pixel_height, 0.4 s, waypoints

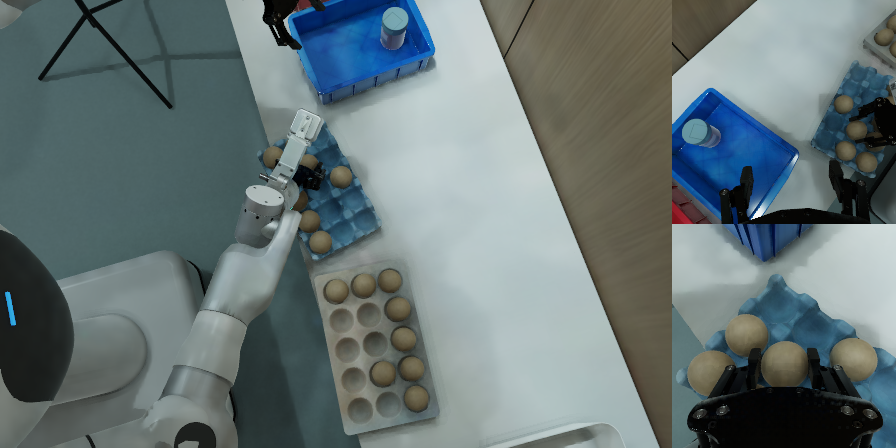R -56 1169 391, 24 77 59, 93 0 -38, 39. L -51 968 563, 57 77 -30, -48 0 -88, 71. Camera 1230, 0 97 23, 100 0 0

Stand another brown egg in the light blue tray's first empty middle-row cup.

R306166053500500500511 L305023262
